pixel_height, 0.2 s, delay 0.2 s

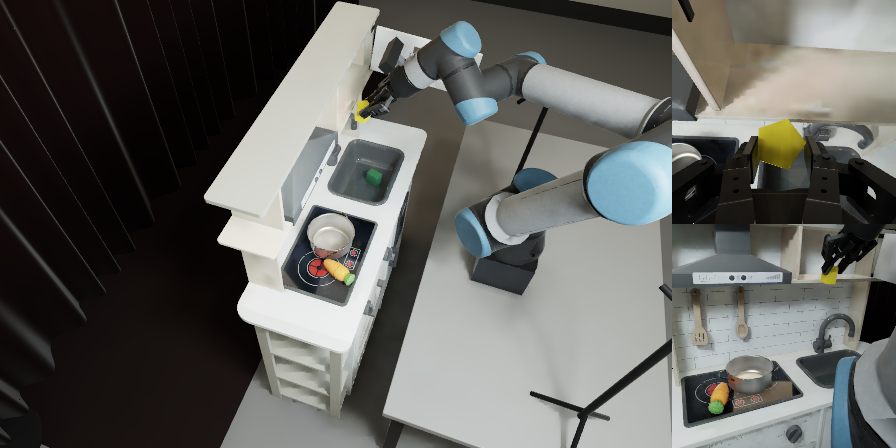R 85 776 960, -60 77 23, 31 -4 95, 36. Camera 1077, 1 79 61, 100 -1 0

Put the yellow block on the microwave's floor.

R367091324498503507465
